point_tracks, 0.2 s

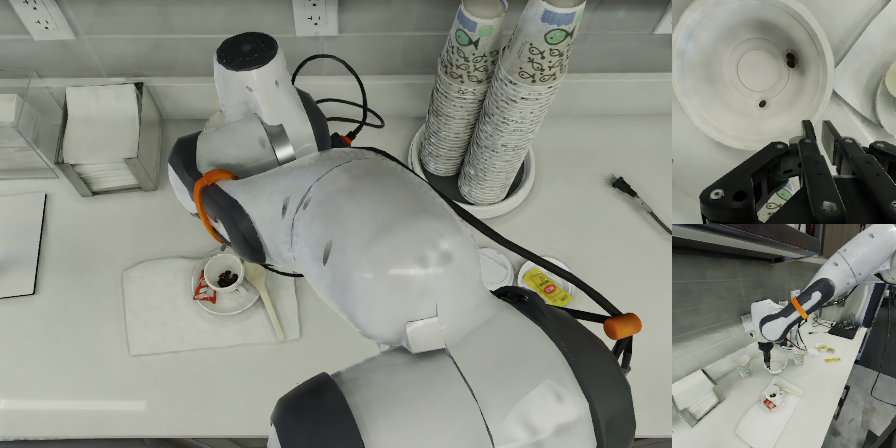R -99 -41 918, 1 44 90, -66 68 -32, 15. Camera 893, -1 -45 -89
0: (267.2, 160.0, 0.810)
1: (283.1, 192.3, 0.924)
2: (268.5, 206.4, 0.912)

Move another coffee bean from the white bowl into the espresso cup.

0: (273.8, 148.0, 0.822)
1: (289.1, 181.8, 0.935)
2: (275.5, 196.4, 0.923)
